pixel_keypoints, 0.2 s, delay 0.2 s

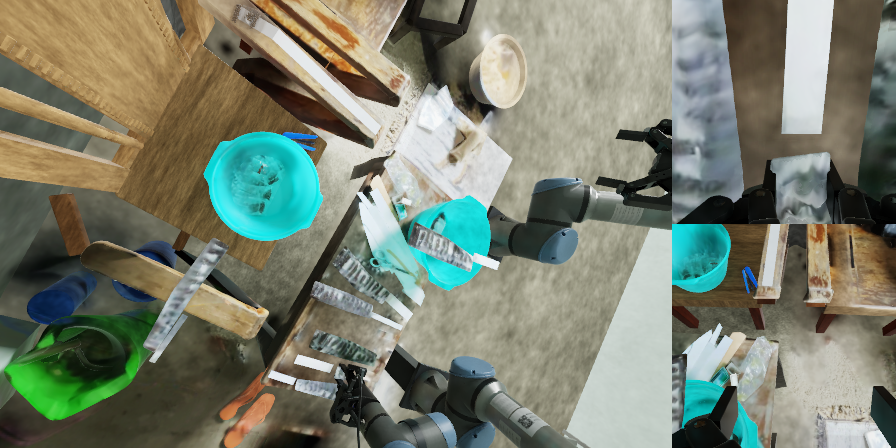R 484 -120 509, -74 -33 59, 44 -90 5, 88. L 14 445 851, -40 -13 91, 41 -91 5, 32. Camera 722, 40 13 -91

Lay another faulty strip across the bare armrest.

L527768482508720484505730486
